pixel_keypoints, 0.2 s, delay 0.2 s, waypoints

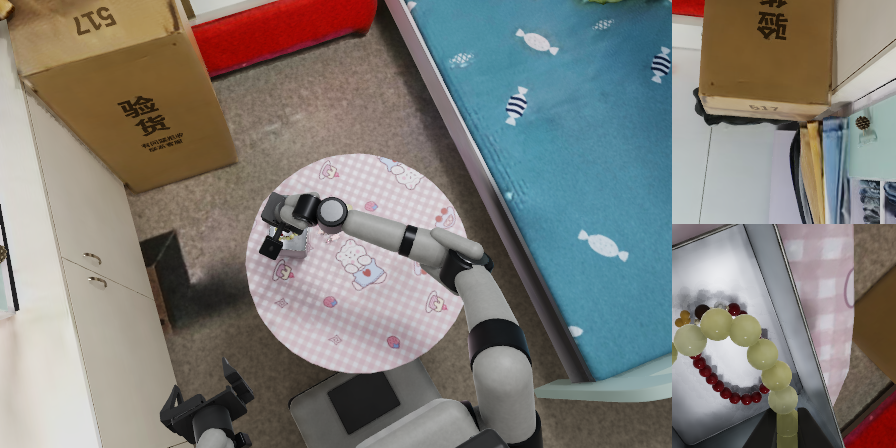R -137 -9 1243, -29 17 94, -88 -43 -19, 7. L -230 263 874, -37 -47 80, -87 49 -11, 89. Camera 1291, 0 -30 -95

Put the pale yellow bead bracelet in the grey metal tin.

R455491540449507535442502537
